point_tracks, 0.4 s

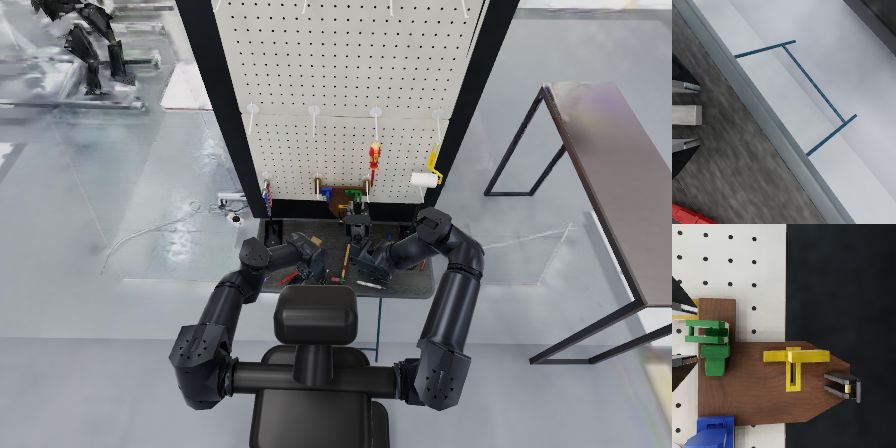R 73 -60 1246, 4 -67 74, -100 -3 2, 31. L -69 219 1468, 11 44 89, -76 -54 36, 36. Camera 1369, 1 -55 -83
0: (357.7, 230.5, 1.157)
1: (365.0, 206.7, 1.245)
2: (349.9, 206.2, 1.247)
10: (313.9, 268.9, 1.361)
11: (313.6, 274.8, 1.478)
12: (324.0, 283.0, 1.458)

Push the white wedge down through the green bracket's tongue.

0: (357.6, 230.5, 1.156)
1: (364.8, 206.7, 1.245)
2: (350.0, 206.3, 1.246)
10: (314.3, 270.1, 1.369)
11: (313.9, 275.9, 1.486)
12: (324.3, 284.1, 1.466)
